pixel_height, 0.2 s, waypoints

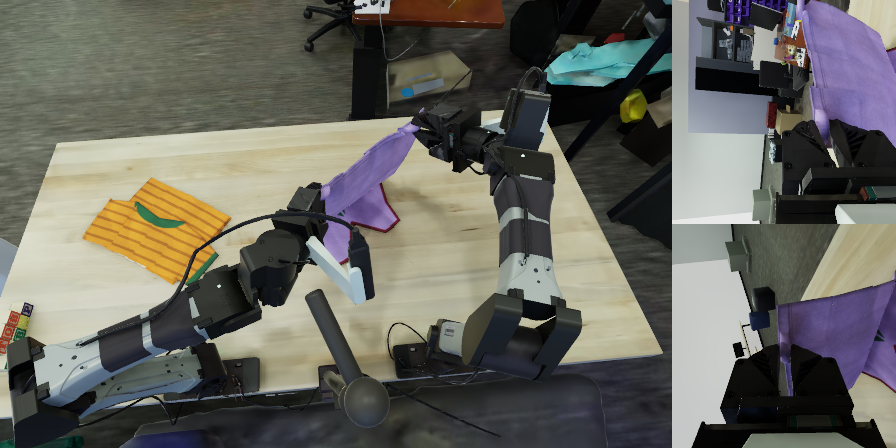R 153 542 522, -60 37 71, 23 93 -30, 11. L -33 543 361, 35 16 92, 12 97 -22, 12. Camera 851, -1 87 48, 100 1 0

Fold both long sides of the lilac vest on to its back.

R417132306501495500489 L328198311504506495488
